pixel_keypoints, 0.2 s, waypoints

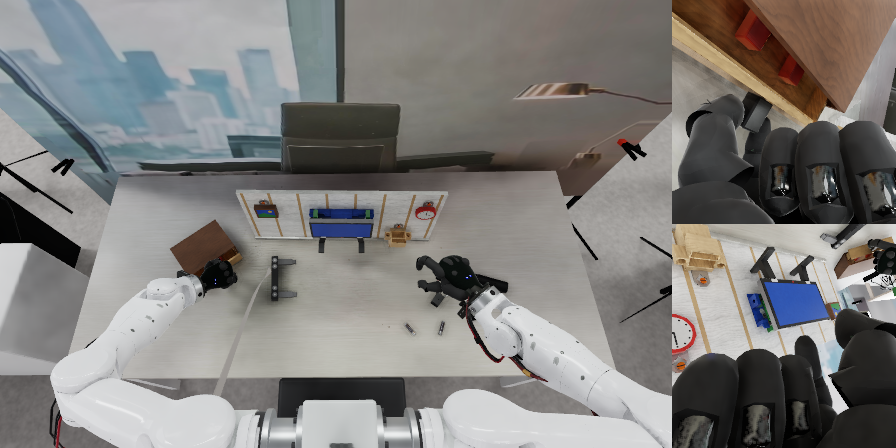R 209 127 1002, -85 21 49, 5 95 -32, 23, tips -18 -132 192, -8 -160 191, -19 -118 105, -9 -115 98, 5 -116 88. L -358 165 1277, -20 18 96, 79 -56 27, 14, tips -13 144 196, -9 161 189, -13 122 113, 1 121 103, 13 122 91. Camera 1233, -2 -45 -89

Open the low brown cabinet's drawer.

R632564500583561501585590499t500500500i500500500 L390586490395586490390591493t500500500r500500500l500500500
